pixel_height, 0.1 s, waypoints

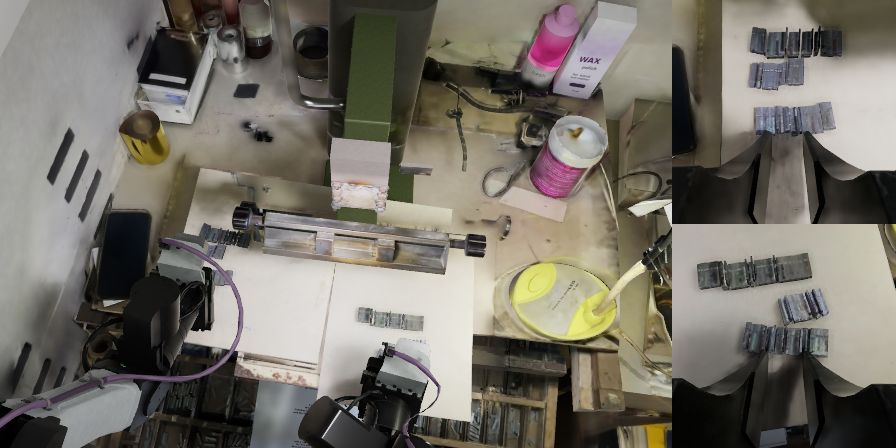R 102 879 179, 26 47 84, 96 -4 -27, 28. L -191 881 316, 17 49 85, 98 0 -20, 25. Camera 901, 2 90 43, 100 -2 0

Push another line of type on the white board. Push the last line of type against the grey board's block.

R390381026497497506501 L206282016497506501501
